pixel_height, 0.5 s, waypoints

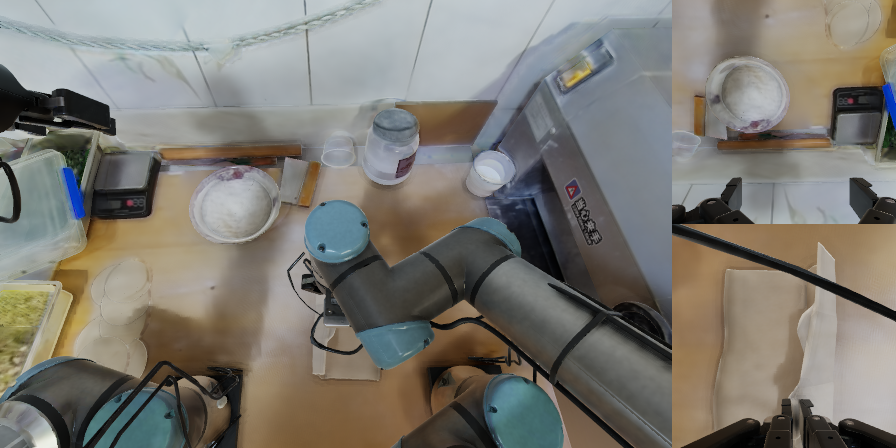R 11 640 153, 2 100 1, -100 2 1, 9. L -343 335 302, 0 88 47, -100 1 -2, 88. Camera 766, 1 90 43, 100 -1 0

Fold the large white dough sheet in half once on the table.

R356295108500501503491 L079128431
